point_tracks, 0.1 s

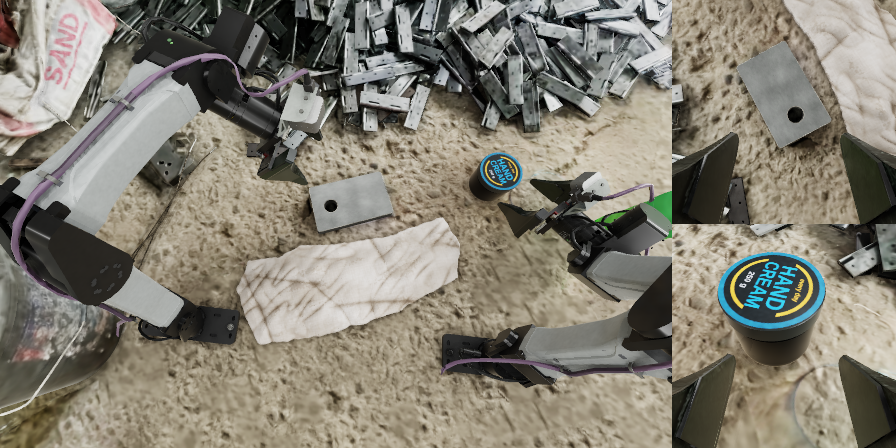R 391 -63 692, -56 -73 39, 82 -56 13, 87. L -45 -117 568, 79 36 49, -26 93 -27, 87. Camera 718, -3 -28 -96
0: (567.7, 236.7, 0.646)
1: (501.5, 208.2, 0.686)
2: (539.1, 180.8, 0.699)
10: (246.2, 120.9, 0.510)
11: (301.5, 184.0, 0.554)
12: (318.6, 130.5, 0.583)

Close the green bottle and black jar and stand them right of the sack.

0: (575.2, 241.2, 0.602)
1: (505.6, 207.2, 0.648)
2: (547.8, 182.2, 0.662)
10: (246.2, 120.9, 0.509)
11: (301.5, 184.1, 0.554)
12: (318.6, 130.4, 0.583)
